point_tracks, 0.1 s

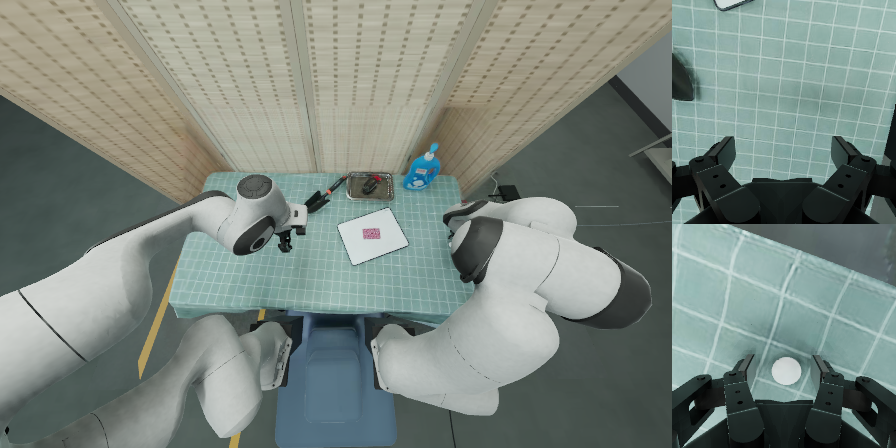R 568 91 899, 2 37 93, 29 89 -36, 50. L -170 43 693, -1 37 93, 4 93 -37, 85. Camera 891, -1 -38 -92
0: (470.8, 235.0, 0.787)
1: (451.0, 236.4, 0.912)
2: (458.6, 249.9, 0.886)
10: (281.4, 223.5, 0.582)
11: (289.2, 249.6, 0.674)
12: (290.7, 222.5, 0.713)

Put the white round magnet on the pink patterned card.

0: (470.7, 235.7, 0.785)
1: (450.5, 237.2, 0.909)
2: (458.2, 250.9, 0.883)
10: (281.1, 224.5, 0.581)
11: (289.2, 250.9, 0.672)
12: (291.0, 223.9, 0.712)
